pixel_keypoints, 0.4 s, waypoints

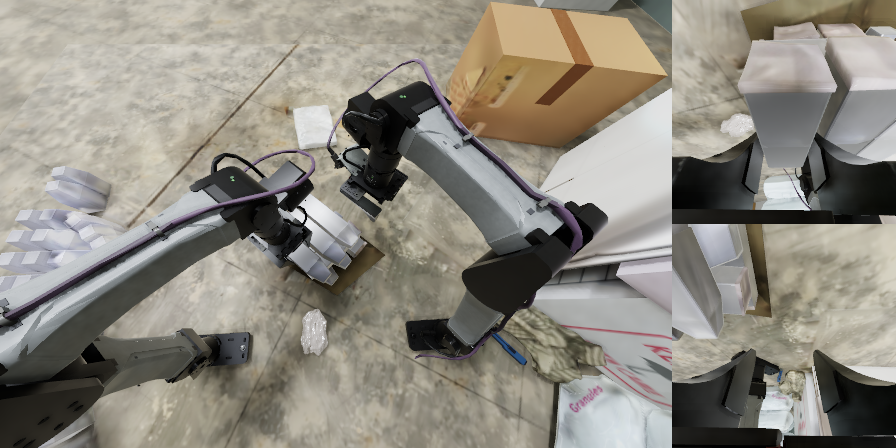R 110 -44 493, -3 36 93, 64 -71 29, 71. L -95 68 485, 0 33 94, 64 -72 25, 49. Camera 613, 3 -37 -93

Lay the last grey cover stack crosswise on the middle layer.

R558433500532495498555455502 L450523496473523501449561492
